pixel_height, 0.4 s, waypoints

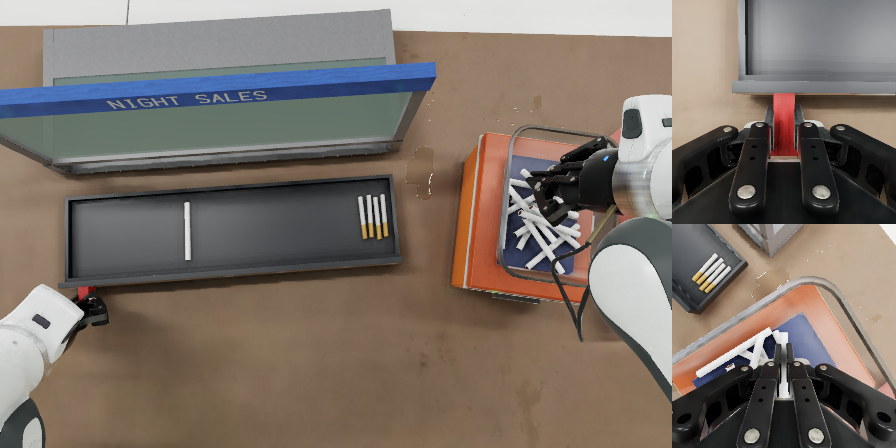R 290 679 164, -27 94 23, 65 0 76, 7. L -383 833 2, -3 94 34, 100 0 8, 18. Camera 877, 2 99 15, 100 -2 0

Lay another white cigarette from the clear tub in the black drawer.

R554172259498505502493 L085301044500500500482
